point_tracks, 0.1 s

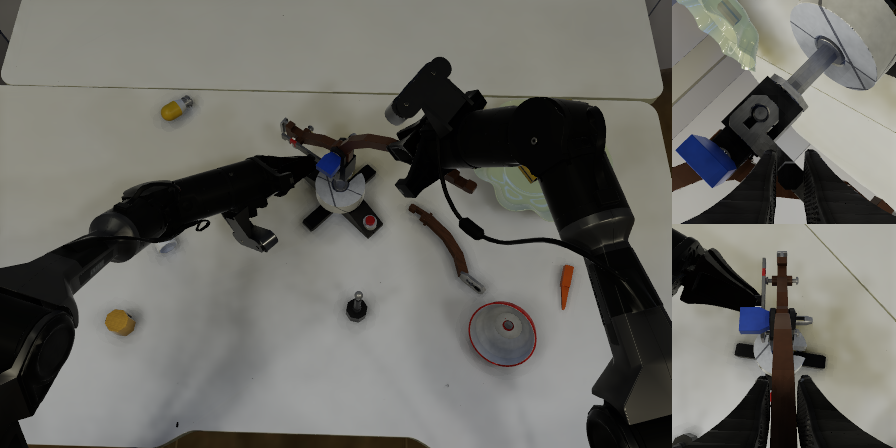R 79 -94 684, -51 -7 86, 60 -74 30, 12. L -47 -82 818, 80 -31 52, -58 -14 80, 12. Camera 863, 0 -38 -93
0: (474.9, 139.2, 0.581)
1: (394.6, 154.3, 0.679)
2: (409.6, 135.6, 0.688)
10: (227.2, 189.2, 0.755)
11: (296.9, 165.4, 0.830)
12: (308.9, 166.7, 0.805)

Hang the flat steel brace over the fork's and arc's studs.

0: (474.8, 139.4, 0.581)
1: (397.3, 151.0, 0.681)
2: (406.8, 139.2, 0.687)
10: (229.9, 186.0, 0.757)
11: (301.5, 162.7, 0.828)
12: (309.0, 163.4, 0.811)
